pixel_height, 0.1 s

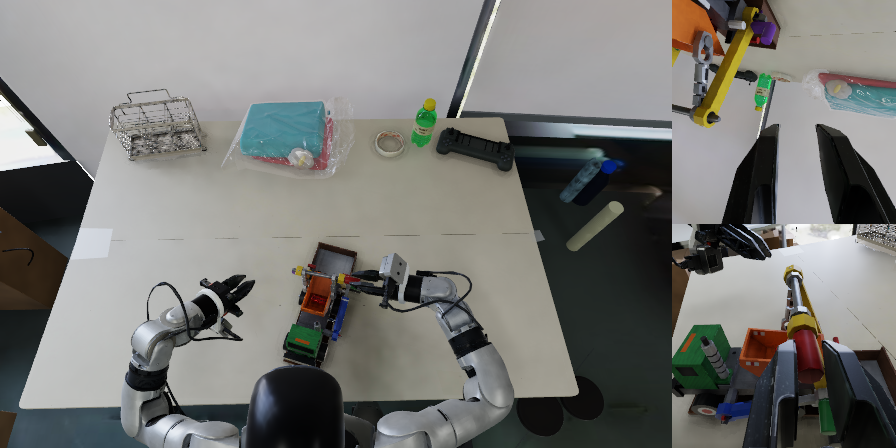R 47 821 318, -94 24 25, 27 6 96, 16. L -182 841 323, 54 49 69, -84 22 50, 23. Camera 995, 1 88 48, 100 -1 0

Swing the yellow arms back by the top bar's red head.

R360273172499502499501 L246281155500500500501
